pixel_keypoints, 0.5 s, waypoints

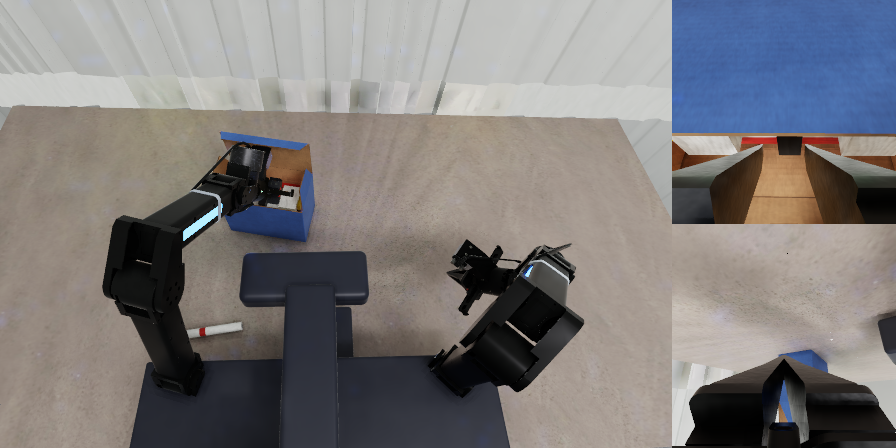R 259 114 869, -57 -2 82, -60 69 -40, 0. L -173 -89 972, 13 -13 98, -98 -17 11, 31. Camera 945, 1 -49 -87

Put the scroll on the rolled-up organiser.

R664587500618571500613581500 L394462392403458407427467406
